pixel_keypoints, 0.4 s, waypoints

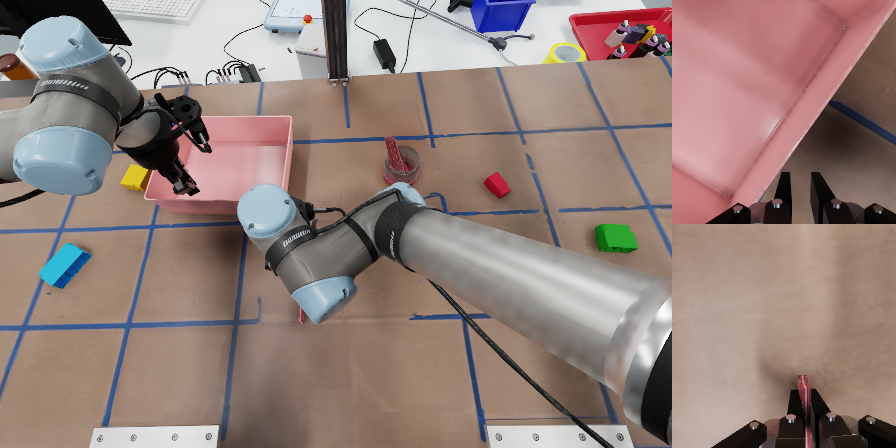R -76 108 708, 6 41 91, 100 -5 -4, 7. L -297 -75 642, 6 41 91, 52 77 -38, 15. Camera 704, -5 -41 -91

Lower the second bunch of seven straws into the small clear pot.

R457547508458573507476572506 L323391500359457498352434502
